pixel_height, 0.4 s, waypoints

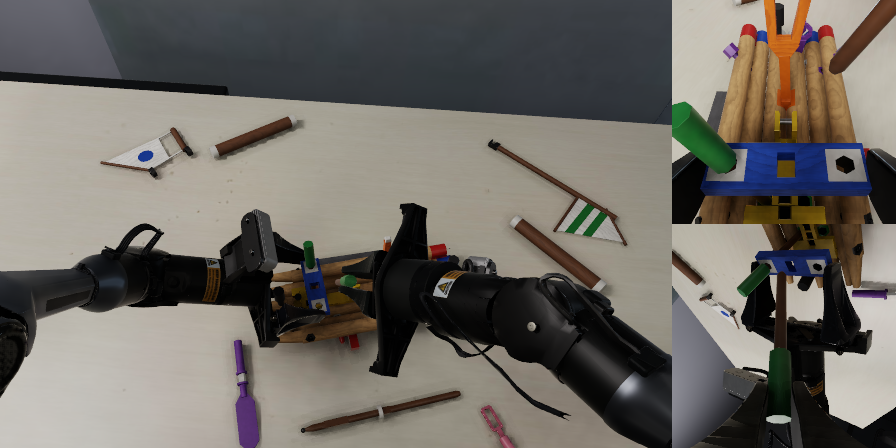R 21 500 257, -59 68 44, -21 39 -90, 12. L -39 640 323, 85 50 18, 21 -1 -98, 83. Camera 734, 0 83 55, 100 0 0

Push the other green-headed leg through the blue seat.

R325287219478496492488 L307286093500500500460
